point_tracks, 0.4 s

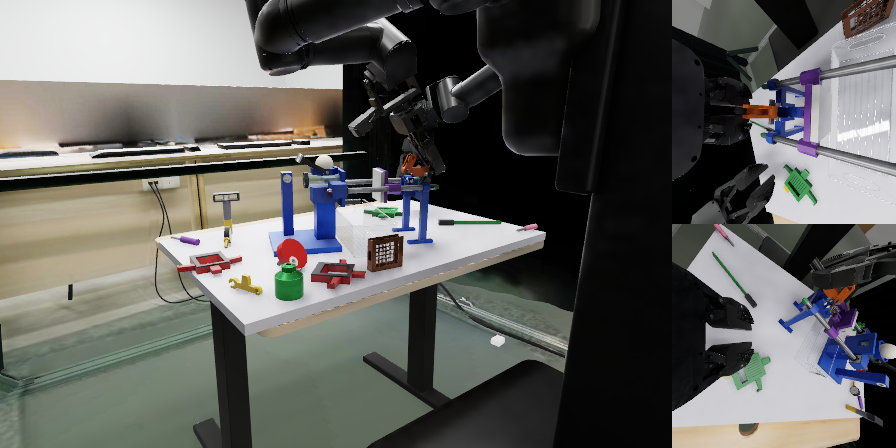R 213 -98 1233, -22 92 -32, -81 1 59, 22. L 232 -132 1038, 50 79 35, -24 -26 94, 15. Camera 313, 0 -96 -26
0: (418.0, 152.6, 1.272)
1: (418.1, 189.0, 1.221)
2: (404.4, 189.8, 1.246)
10: (411.3, 124.7, 0.996)
11: (430.4, 167.7, 1.054)
12: (436.9, 169.7, 1.022)

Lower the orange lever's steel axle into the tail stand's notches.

0: (418.0, 152.6, 1.272)
1: (418.2, 188.9, 1.220)
2: (404.3, 189.8, 1.246)
10: (413.9, 126.4, 0.999)
11: (434.0, 169.9, 1.049)
12: (437.7, 171.1, 1.030)
